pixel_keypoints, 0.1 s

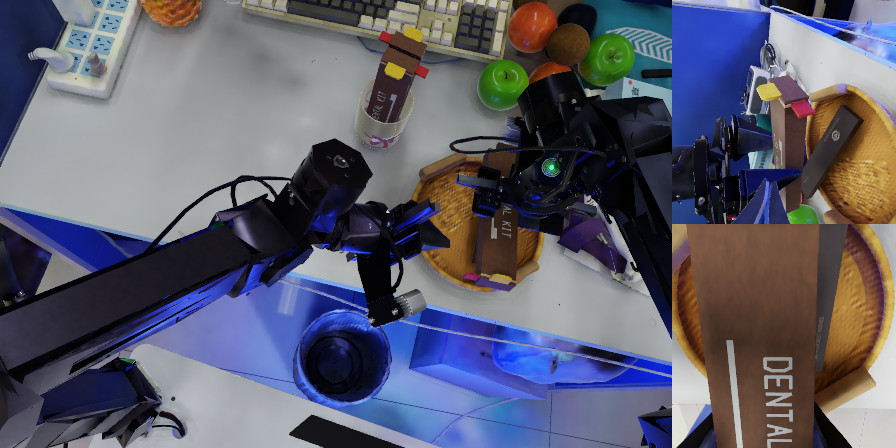R 214 -12 692, -13 25 96, 97 24 7, 44. L 123 23 613, 89 17 42, -46 34 82, 0. Camera 755, 8 -31 -95

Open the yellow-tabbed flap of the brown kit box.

R708442500644479501678493499 L515504500600533500610525500
